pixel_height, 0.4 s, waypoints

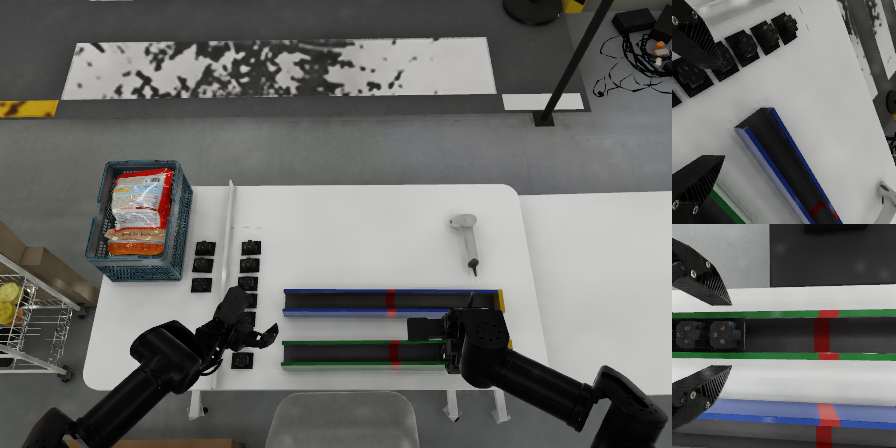R 259 1288 292, 0 100 0, 0 0 100, 72. L -203 1279 382, 35 79 51, 82 0 -57, 94. Camera 1362, -1 90 45, 100 1 0

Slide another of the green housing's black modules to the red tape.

R448351073500500500501 L316340079499555500500
